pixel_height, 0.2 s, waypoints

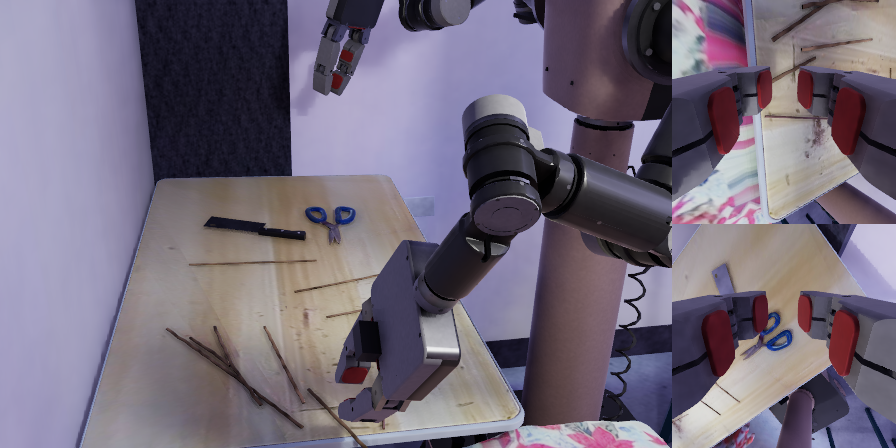R -19 399 1602, -32 95 -2, 56 21 80, 37. L 19 595 784, -31 83 47, -5 -50 86, 33. Camera 659, 0 41 91, 100 0 0

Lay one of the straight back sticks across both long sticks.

R328090260500500500498 L355403057483530509504
